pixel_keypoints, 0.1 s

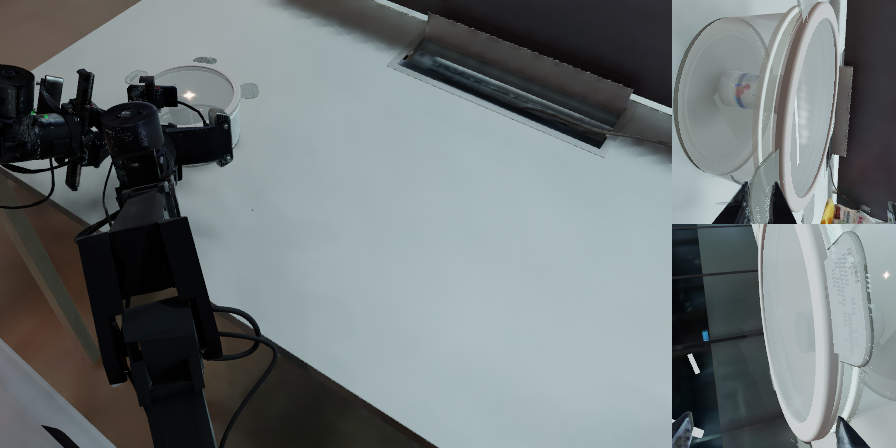R -244 -152 944, -11 -57 81, -8 82 57, 67. L -293 -137 966, 65 -20 73, 31 -81 -50, 9. Camera 748, 0 -64 -77

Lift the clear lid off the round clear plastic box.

R316400501324295503328375500 L213367496296345499293363494
